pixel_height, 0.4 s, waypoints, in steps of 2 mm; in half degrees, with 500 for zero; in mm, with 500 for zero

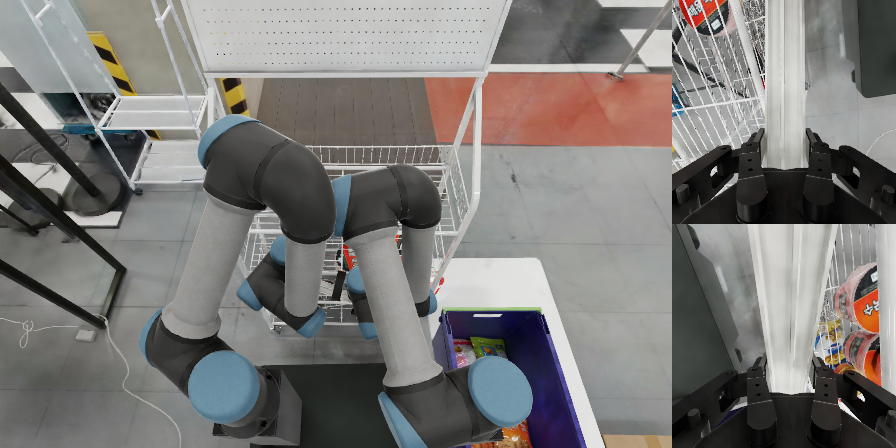R 67 1202 469, 3 98 18, 23 -19 95, 38. L -175 1069 502, -15 96 22, -23 18 -95, 38. Camera 1817, -1 84 54, 100 1 0

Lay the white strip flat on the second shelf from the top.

R361290333504499489462 L283267389504499489462
